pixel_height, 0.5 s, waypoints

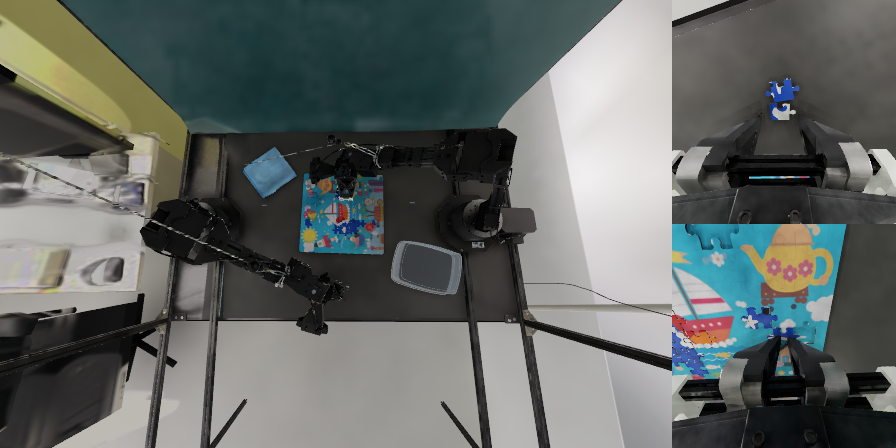R 21 787 299, 0 100 -1, 3 1 100, 4. L -53 782 -56, 1 100 0, -97 1 25, 44. Camera 807, -2 98 20, 100 2 0

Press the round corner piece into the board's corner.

R346187017500500500498 L325285011501500502501
